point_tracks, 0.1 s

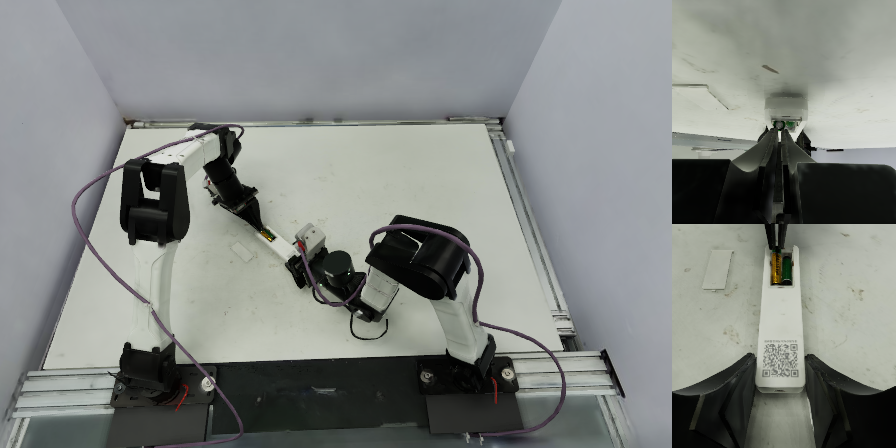R -98 84 963, -72 -42 56, 68 -61 41, 36. L -197 3 993, 30 74 60, 67 -62 42, 5. Camera 867, 1 -55 -83
0: (330.9, 283.8, 0.897)
1: (287.1, 266.4, 0.952)
2: (303.8, 251.2, 0.975)
10: (234.6, 186.7, 0.921)
11: (260.4, 222.1, 0.998)
12: (252.9, 228.2, 0.988)

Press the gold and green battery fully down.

0: (330.8, 283.8, 0.897)
1: (292.6, 261.3, 0.960)
2: (298.5, 255.9, 0.968)
10: (240.6, 195.6, 0.936)
11: (263.9, 232.5, 1.007)
12: (256.3, 238.1, 0.996)
